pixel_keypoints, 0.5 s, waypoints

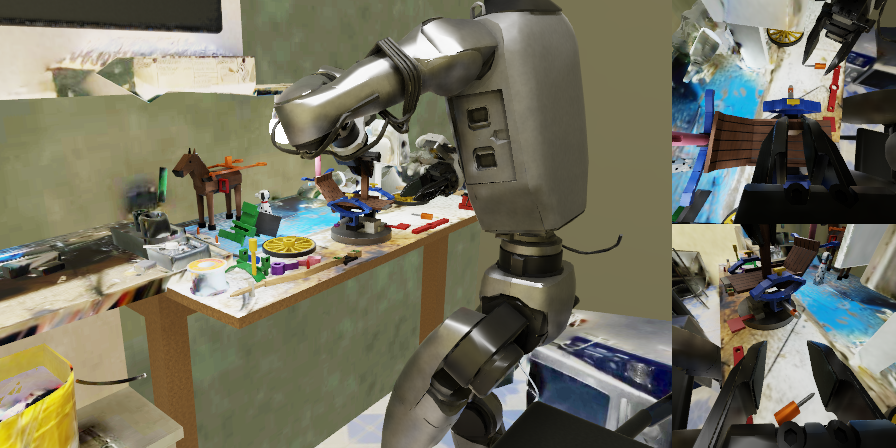R 144 -55 1042, -84 43 -35, -48 -24 85, 37. L 51 -89 951, 36 49 79, 87 13 -47, 12. Camera 302, 0 -96 -29

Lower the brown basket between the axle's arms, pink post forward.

R622421500585462498565452502 L505363502534429504524426498
